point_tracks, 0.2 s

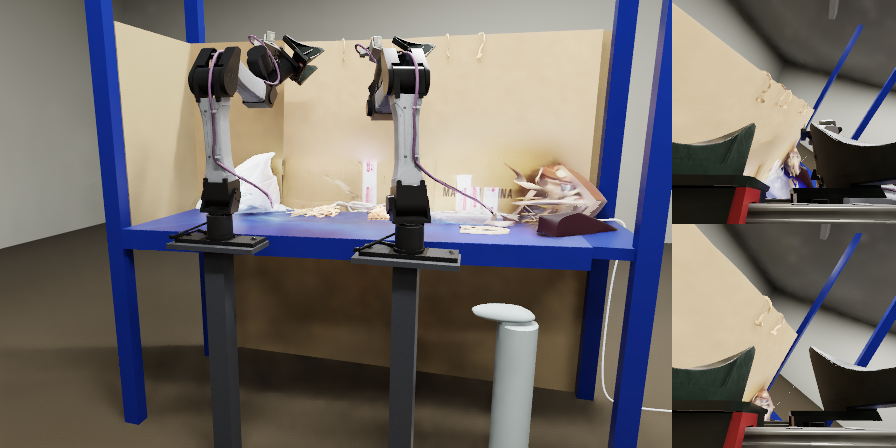R 254 -479 1370, 59 -73 35, 12 -34 -93, 87. L -63 -499 1441, 65 -66 37, 25 -27 -93, 87. Camera 268, 0 -98 -19
0: (401.8, 83.3, 1.328)
1: (419.1, 68.9, 1.419)
2: (430.2, 44.2, 1.320)
10: (287.8, 80.6, 1.396)
11: (319.2, 48.0, 1.391)
12: (311.6, 68.9, 1.490)

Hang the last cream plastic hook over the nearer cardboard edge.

done
